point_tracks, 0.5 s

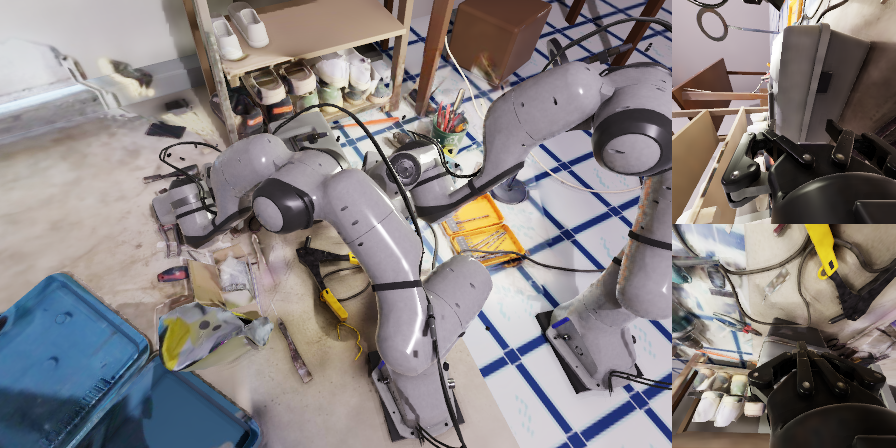R 35 -56 1160, -30 15 94, -78 53 -33, 0. L -181 -143 1249, 82 -33 47, -16 66 74, 89. Camera 1056, 0 -58 -81
0: (364.5, 193.9, 1.047)
1: (351.4, 201.6, 1.163)
2: (345.8, 205.3, 1.156)
10: (237.1, 187.3, 1.193)
11: (273.9, 188.6, 1.289)
12: (275.7, 161.4, 1.209)

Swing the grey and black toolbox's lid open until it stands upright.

0: (352.7, 214.1, 1.048)
1: (335.4, 212.6, 1.161)
2: (329.6, 216.3, 1.153)
10: (236.7, 186.7, 1.193)
11: (273.8, 187.6, 1.288)
12: (275.1, 160.4, 1.207)
